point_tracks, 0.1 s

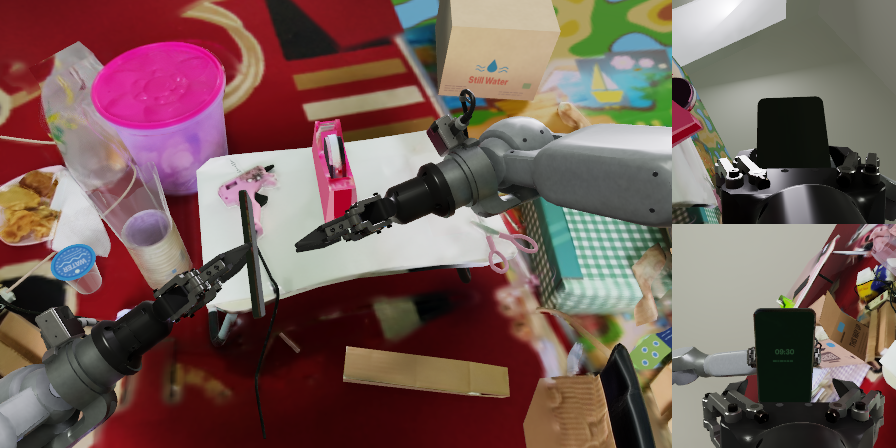R -44 28 606, -92 38 -10, -7 11 99, 96. L -104 32 597, 79 -59 13, 8 -11 -99, 79. Camera 689, 0 -59 -81
0: (390.2, 209.2, 0.619)
1: (299.5, 244.0, 0.549)
2: (299.9, 249.9, 0.664)
10: (162.9, 313.3, 0.581)
11: (243.7, 247.8, 0.548)
12: (251.5, 253.1, 0.646)

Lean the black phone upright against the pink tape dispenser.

0: (372.0, 217.3, 0.614)
1: (279.2, 252.8, 0.541)
2: (281.5, 258.2, 0.656)
10: (163.0, 313.2, 0.581)
11: (245.9, 249.1, 0.568)
12: (250.2, 252.1, 0.625)
